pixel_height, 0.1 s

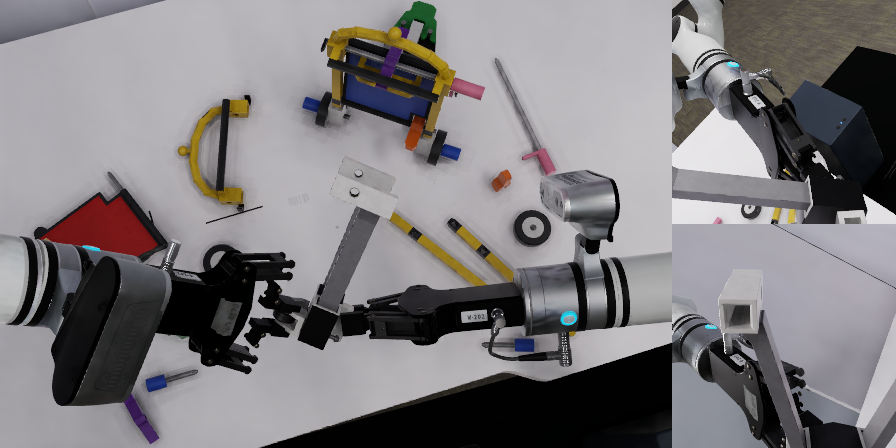R 17 700 104, -99 10 -9, 5 90 44, 14. L -48 683 105, 75 67 0, -38 42 -82, 16. Camera 978, 0 97 26, 100 0 0

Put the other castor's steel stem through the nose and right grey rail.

R356320278500500500486 L279316295500500500515
